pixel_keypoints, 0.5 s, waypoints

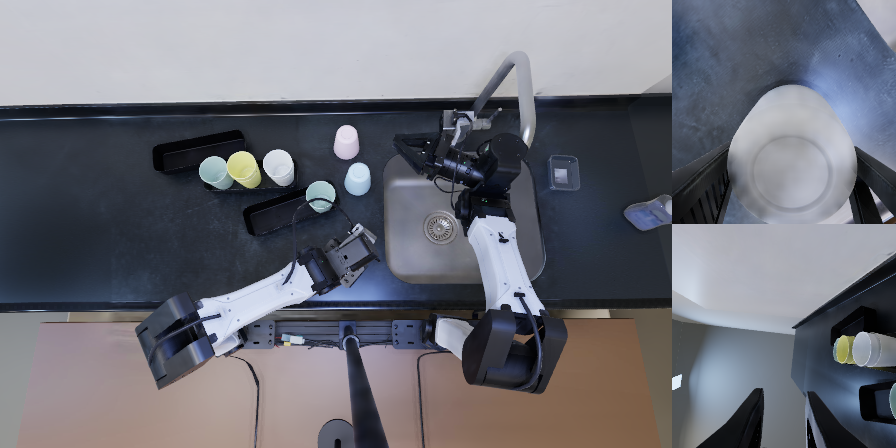R 124 -160 626, -90 -40 16, 12 13 98, 25. L 28 87 805, 22 -3 97, 75 64 -15, 61. Camera 875, -2 -23 -97

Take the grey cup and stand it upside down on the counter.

R621412500564371495562386504 L500562507518559509506544502
